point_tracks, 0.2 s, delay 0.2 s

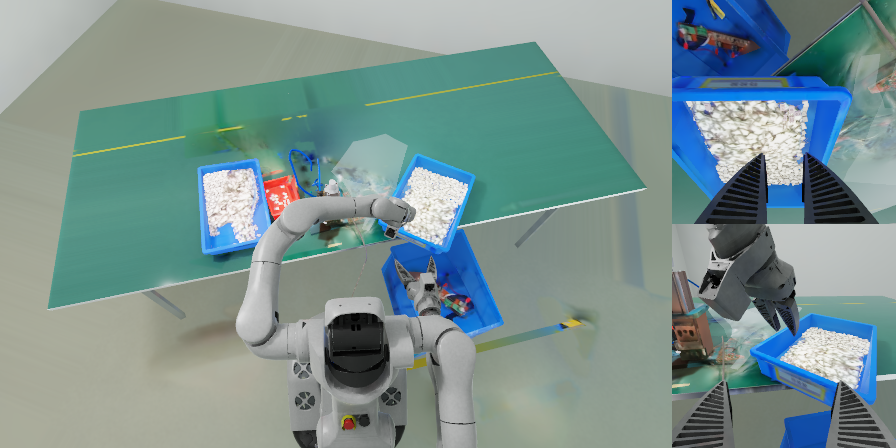R 284 135 1347, -6 -62 78, 100 -7 1, 119. L 273 -45 1470, 27 -3 96, -89 -39 23, 42. Camera 1417, -1 -48 -87
0: (421.3, 285.5, 1.253)
1: (394.6, 262.3, 1.346)
2: (432.3, 259.5, 1.348)
10: (401.4, 212.8, 1.354)
11: (397.2, 209.7, 1.477)
12: (411.5, 215.6, 1.463)

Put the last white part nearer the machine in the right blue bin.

10: (399.9, 212.9, 1.347)
11: (395.4, 209.5, 1.470)
12: (410.8, 216.0, 1.455)
